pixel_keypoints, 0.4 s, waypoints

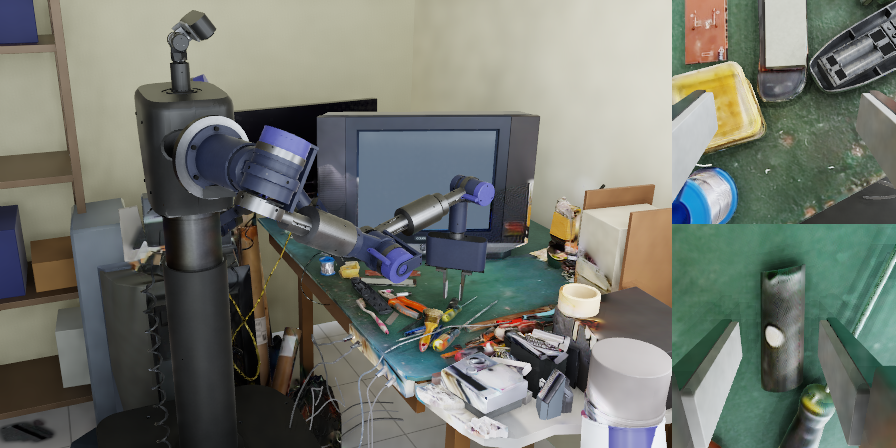R 320 191 1940, 0 94 35, 95 11 -30, 35. L 17 92 2048, 55 77 32, -10 44 -89, 62. Camera 876, 0 -94 -34

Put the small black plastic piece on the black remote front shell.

R619551501607609500624612502 L483500500504559498507537502
